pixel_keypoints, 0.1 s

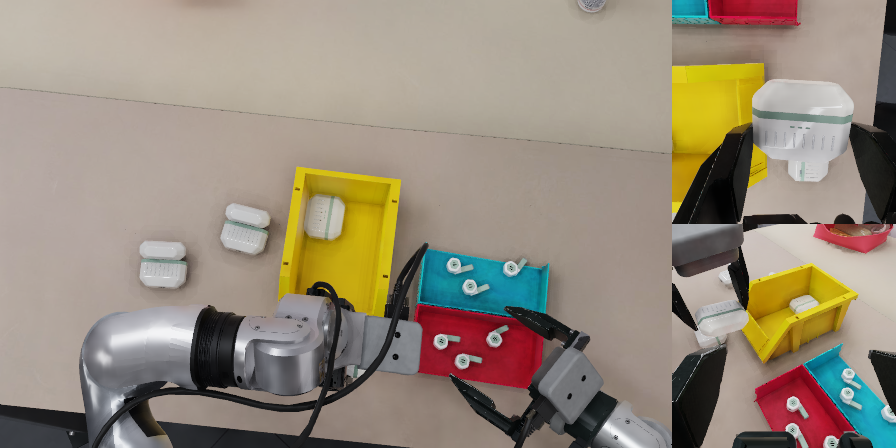R 148 118 838, -72 -49 49, 64 -74 20, 82. L 14 132 897, 26 26 93, -12 96 -23, 54. Camera 1005, 0 -29 -96

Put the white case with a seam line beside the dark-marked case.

R757790500 L479710530507765531514671525
